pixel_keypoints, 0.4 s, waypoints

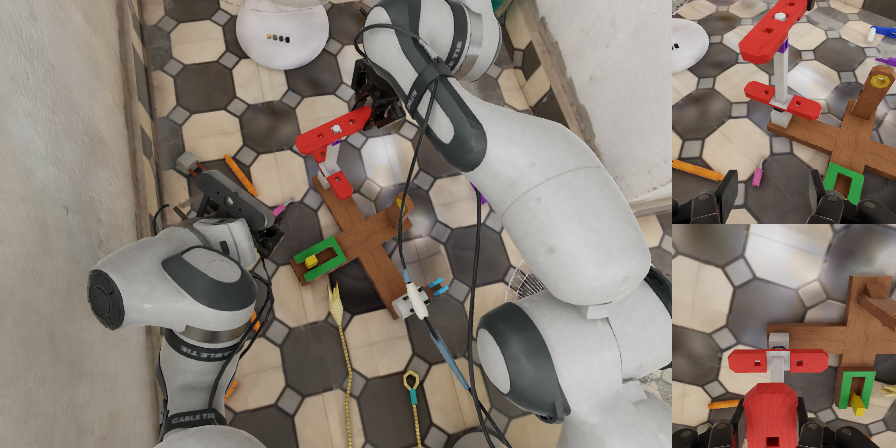R 53 -211 831, -32 40 86, 49 84 -21, 41. L -130 -21 764, 35 -29 89, 80 59 -12, 60. Camera 1003, 8 -29 -95

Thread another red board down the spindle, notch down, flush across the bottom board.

R550283517523339510528351521 L391514500447503500411463500
